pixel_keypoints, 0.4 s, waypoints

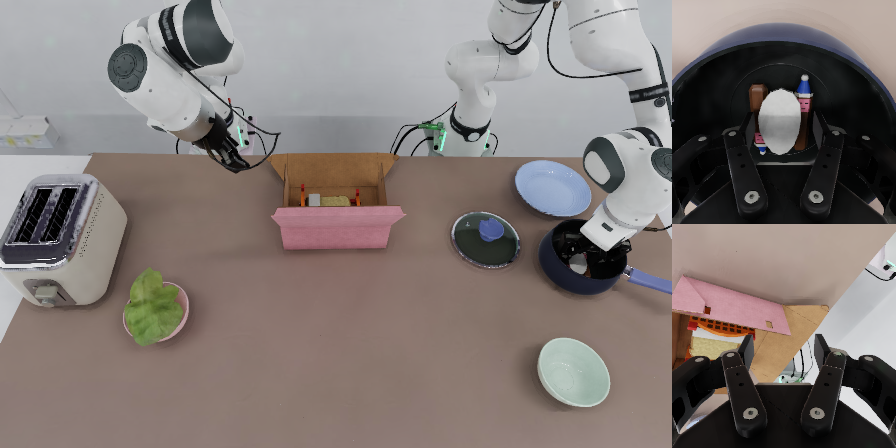R -216 -152 943, 27 24 93, -47 -82 34, 60. L 578 88 1013, 1 56 83, -99 -13 10, 60. Camera 900, 2 -58 -81

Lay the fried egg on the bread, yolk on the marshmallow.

R384384495428428493419374482 L766520502732558499749561503
